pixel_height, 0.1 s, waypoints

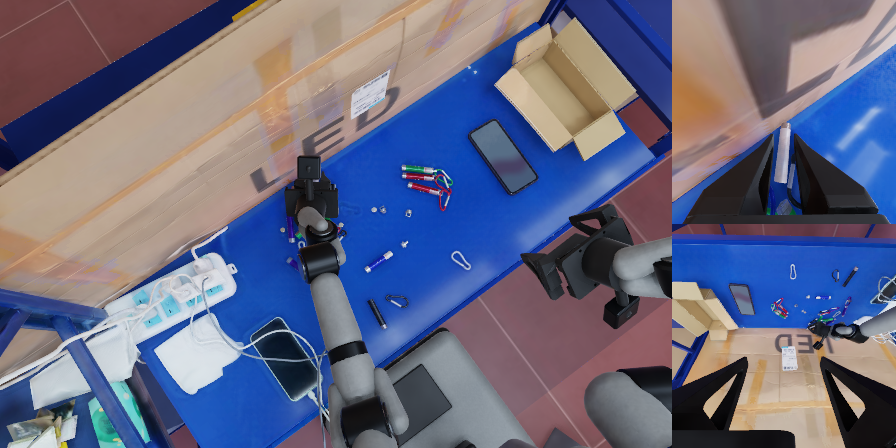R 308 776 159, -32 84 43, -81 0 -59, 89. L -40 1089 357, 7 58 81, 100 -6 -5, 24. Camera 1102, 0 97 23, 100 0 0

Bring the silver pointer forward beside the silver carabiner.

L316177013500500500497
